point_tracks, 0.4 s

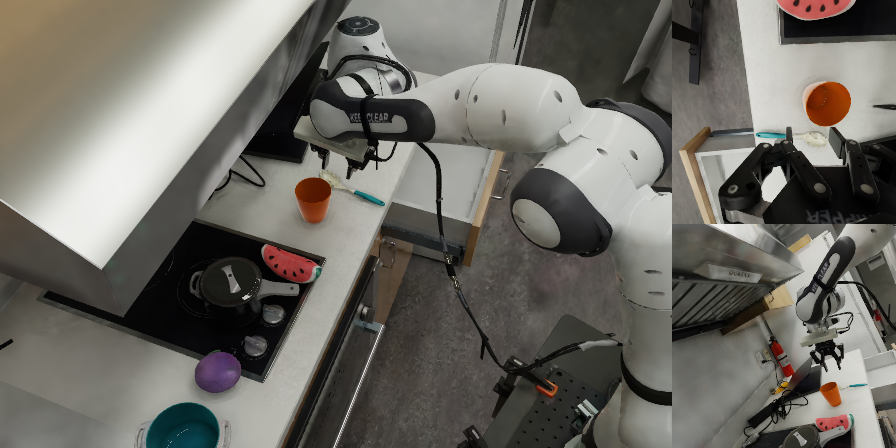R 3 -112 1299, -9 60 79, -91 -38 18, 50. Camera 1243, 0 -65 -76
0: (343.8, 125.8, 1.204)
1: (353.5, 174.9, 1.293)
2: (321.9, 162.3, 1.306)

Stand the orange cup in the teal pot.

0: (336.3, 134.6, 1.210)
1: (347.4, 184.0, 1.296)
2: (315.9, 172.4, 1.310)
